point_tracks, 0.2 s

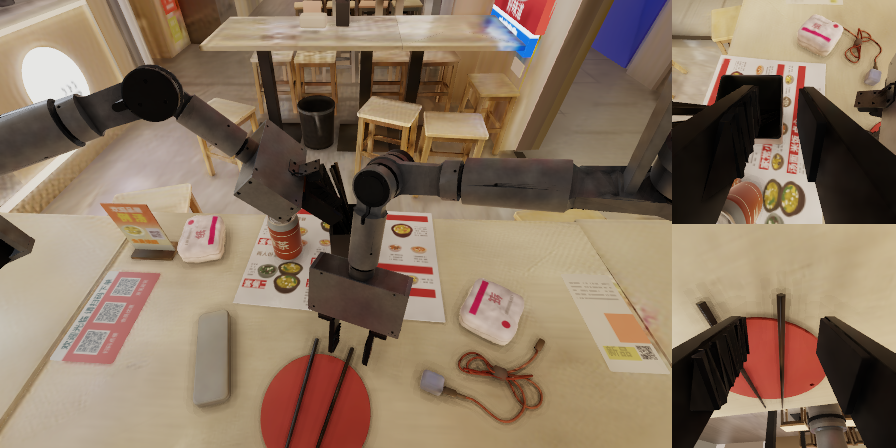R 24 206 536, -7 85 52, 94 24 -26, 49. L -8 -26 548, 71 47 53, 0 75 -67, 26. Base. Camera 579, -2 -69 -72
0: (358.3, 294.3, 0.474)
1: (331.3, 340.3, 0.545)
2: (370.3, 354.3, 0.527)
10: (274.9, 169.9, 0.485)
11: (331.4, 218.9, 0.533)
12: (331.6, 199.7, 0.563)
base: (0.000, 0.000, 0.000)

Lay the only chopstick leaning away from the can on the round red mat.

0: (358.5, 289.7, 0.466)
1: (324.9, 334.8, 0.540)
2: (377.7, 353.5, 0.516)
10: (275.0, 169.8, 0.485)
11: (331.5, 218.7, 0.533)
12: (331.7, 199.8, 0.563)
